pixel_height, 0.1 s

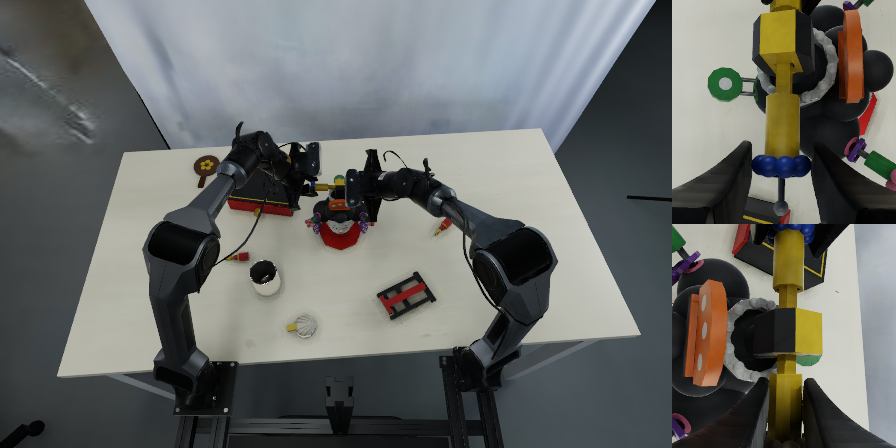R 38 749 568, -48 72 51, 0 -58 82, 18. L -67 751 573, 50 84 21, 1 24 -97, 32. Camera 934, -1 85 53, 100 1 0

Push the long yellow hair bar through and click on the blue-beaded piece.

R354187185500500501485 L316187183500501499488
